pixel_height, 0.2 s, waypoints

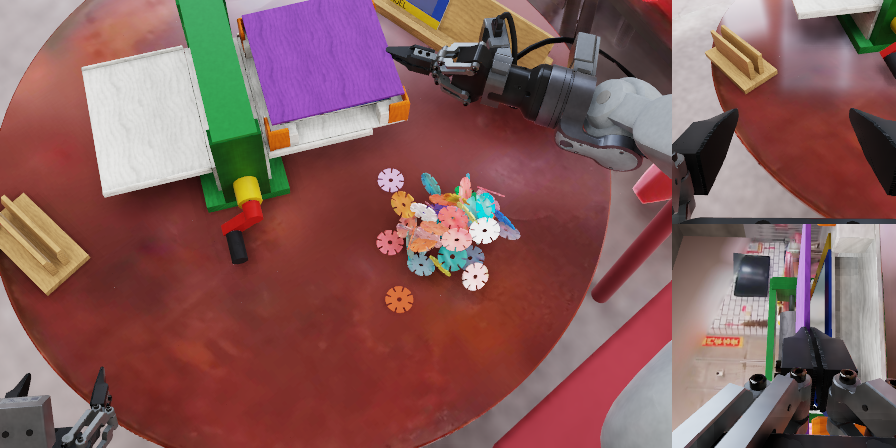R 72 844 609, -95 1 33, 1 100 1, 4. L -274 818 194, -8 53 85, 100 0 9, 74. Camera 971, 0 91 41, 100 0 0

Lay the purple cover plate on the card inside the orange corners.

R394054129501500500496 L065377153500500499499
